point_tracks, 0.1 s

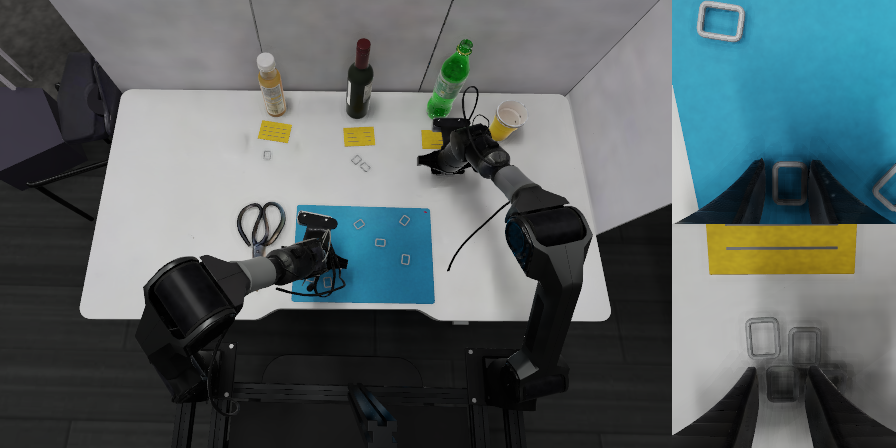R 261 -141 982, 0 7 100, 100 2 0, 26. L -45 74 916, 2 6 100, 98 20 -3, 24. Camera 912, 1 -30 -95
0: (456.0, 155.1, 0.862)
1: (432.2, 166.9, 0.982)
2: (450.6, 167.3, 0.982)
10: (312.3, 257.4, 0.796)
11: (325.8, 258.2, 0.915)
12: (307.3, 254.3, 0.917)

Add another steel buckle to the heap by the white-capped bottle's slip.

0: (456.6, 152.8, 0.851)
1: (432.6, 165.0, 0.971)
2: (450.8, 165.3, 0.971)
10: (312.5, 257.2, 0.800)
11: (323.3, 257.9, 0.919)
12: (310.6, 255.1, 0.920)
